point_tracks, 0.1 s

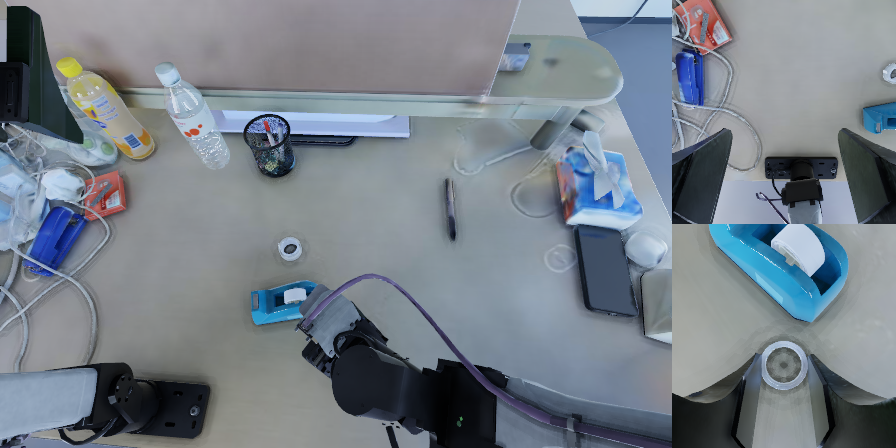R -8 172 488, -61 -21 76, 62 -72 31, 38. L -330 -103 340, 6 0 100, 100 4 -6, 87. Camera 543, -3 -45 -89
0: (387.4, 379.7, 0.397)
1: (318.7, 350.2, 0.479)
2: (342.0, 319.6, 0.497)
10: (-143.4, 76.5, 0.220)
11: (78.7, 129.8, 0.337)
12: (-14.3, 127.8, 0.343)

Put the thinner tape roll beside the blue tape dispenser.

0: (383.0, 379.9, 0.400)
1: (321.8, 337.2, 0.485)
2: (330.3, 326.9, 0.491)
10: (-143.7, 76.5, 0.220)
11: (78.6, 129.8, 0.337)
12: (-14.4, 127.9, 0.343)
